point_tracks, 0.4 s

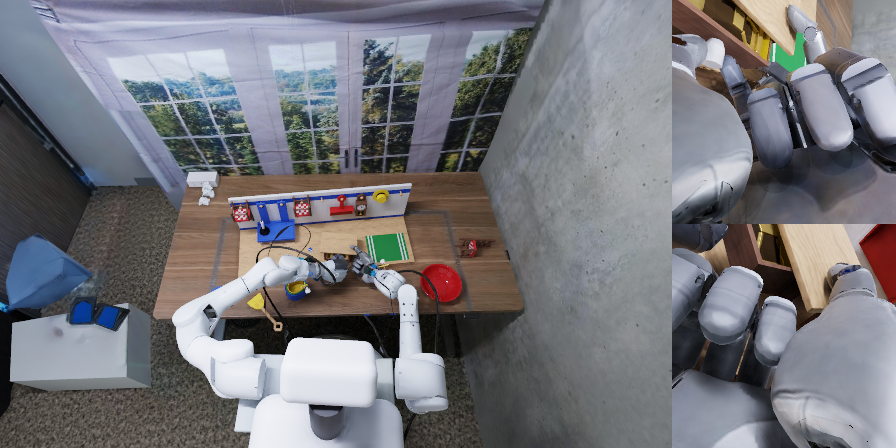R 63 110 1483, -76 -54 36, 2 -57 -82, 37, tips -58 -135 244, -55 -180 244, -21 -128 155, -1 -126 152, 16 -134 143. L 6 160 1454, 7 -42 90, 100 2 -7, 13, tips -67 162 213, -68 183 214, -33 154 119, -11 157 116, 4 170 108. Camera 1381, 0 -55 -83
0: (374.9, 268.0, 1.440)
1: (351.0, 254.4, 1.506)
2: (351.8, 247.3, 1.460)
3: (-0.058, -0.135, 0.244)
4: (-0.055, -0.180, 0.244)
5: (-0.021, -0.128, 0.155)
6: (-0.001, -0.126, 0.152)
7: (0.016, -0.134, 0.143)
10: (335.2, 280.7, 1.345)
11: (341.4, 264.0, 1.453)
12: (333.3, 263.7, 1.455)
13: (-0.067, 0.162, 0.213)
14: (-0.068, 0.183, 0.214)
15: (-0.033, 0.154, 0.119)
16: (-0.011, 0.157, 0.116)
17: (0.004, 0.170, 0.108)

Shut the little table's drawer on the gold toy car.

0: (374.9, 268.0, 1.440)
1: (351.2, 252.2, 1.491)
2: (351.5, 249.7, 1.475)
3: (-0.058, -0.134, 0.244)
10: (335.7, 275.3, 1.358)
11: (340.2, 259.0, 1.466)
12: (335.2, 258.9, 1.467)
13: (-0.068, 0.162, 0.213)
